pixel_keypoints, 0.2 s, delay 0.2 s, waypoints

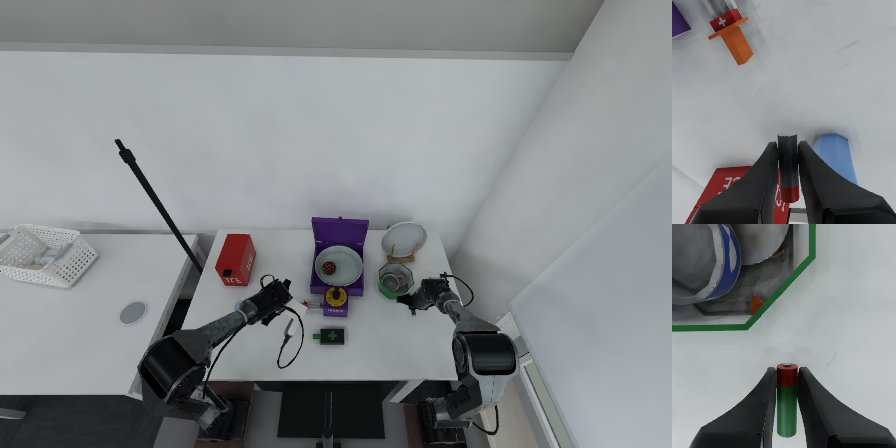R 269 283 935, -2 47 88, 100 4 0, 14. L -194 260 872, -21 36 91, -41 81 -41, 13. Camera 934, 2 -66 -75

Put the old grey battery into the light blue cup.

R587609500573620500579621500 L423628483412612484418604477
